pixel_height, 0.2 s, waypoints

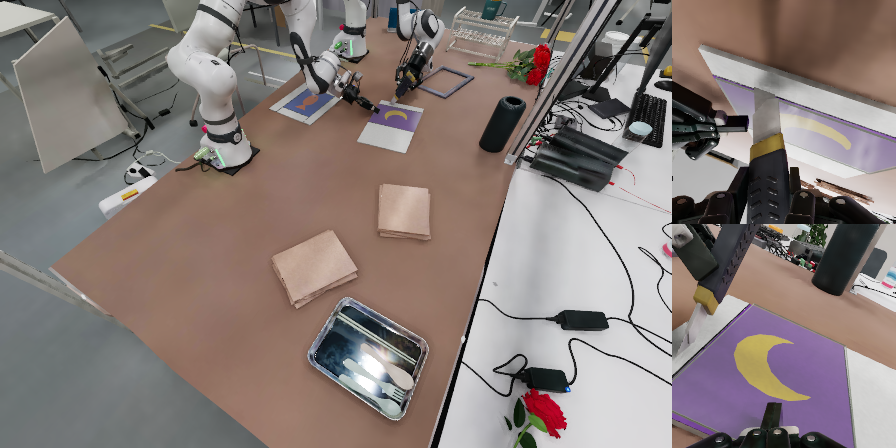R 180 743 1201, 86 37 -36, -19 -42 -89, 0. L 291 686 1268, -50 48 -72, 86 37 -35, 33. Camera 767, -1 80 59, 100 1 0

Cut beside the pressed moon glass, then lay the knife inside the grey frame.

R376112007504496500500 L407095067500501501467
